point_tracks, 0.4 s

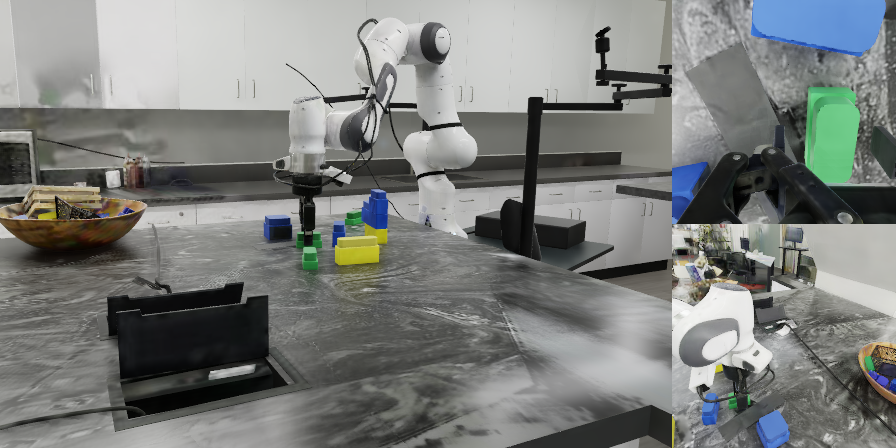R -72 40 1454, -1 98 18, 14 18 -97, 69. Camera 325, 1 -98 -18
0: (307.1, 192.0, 1.432)
1: (305.7, 236.3, 1.497)
2: (308.8, 243.8, 1.411)

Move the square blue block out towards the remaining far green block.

0: (306.3, 187.7, 1.431)
1: (304.6, 231.5, 1.506)
2: (308.3, 240.4, 1.400)
